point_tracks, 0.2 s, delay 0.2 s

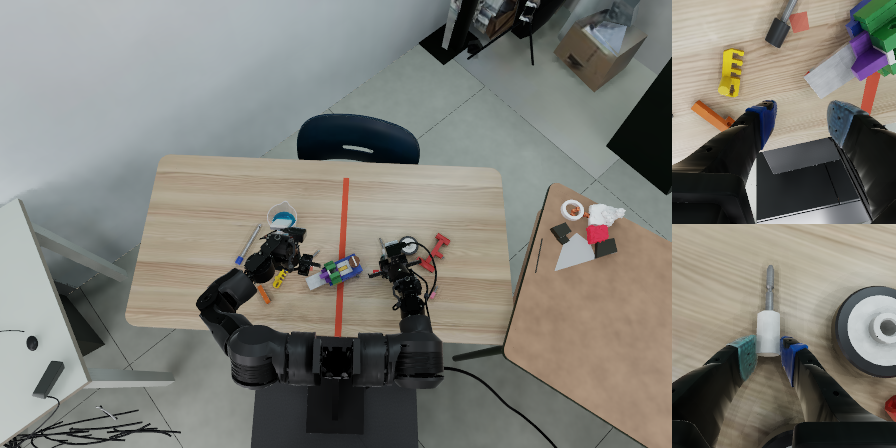R 163 105 1358, -19 -39 90, 96 -27 9, 15. L -111 133 1246, 15 40 90, 96 16 -23, 36. Camera 1324, -1 -35 -94
0: (399.5, 275.6, 1.250)
1: (381.9, 258.3, 1.356)
2: (392.3, 255.3, 1.359)
10: (287.8, 255.5, 1.137)
11: (307.2, 271.0, 1.239)
12: (289.1, 267.5, 1.252)

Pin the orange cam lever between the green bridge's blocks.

0: (399.5, 275.6, 1.250)
1: (384.1, 257.7, 1.357)
2: (390.1, 255.9, 1.359)
10: (270.0, 258.5, 1.153)
11: (290.1, 273.1, 1.256)
12: (271.6, 275.1, 1.261)
